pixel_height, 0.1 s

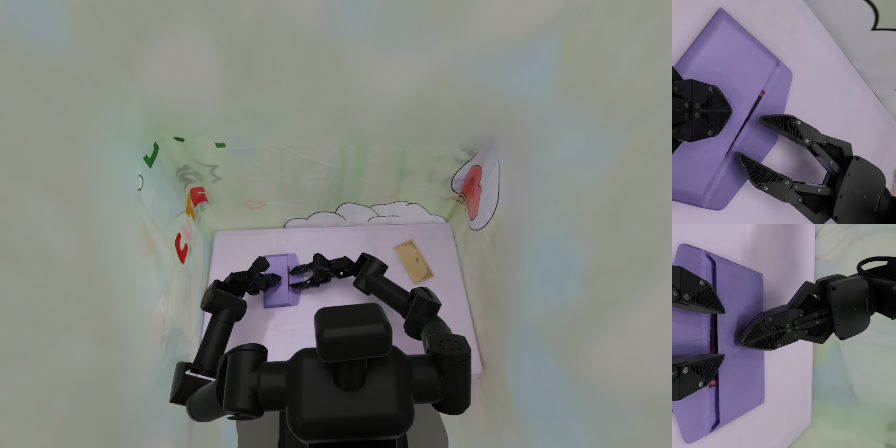R -168 1384 521, -88 47 -5, -6 0 100, 45. L -226 1383 516, 52 76 38, 58 1 -81, 0. Camera 1410, 0 88 48, 100 0 0

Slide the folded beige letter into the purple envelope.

R300277035499511500499 L278280024499500500500
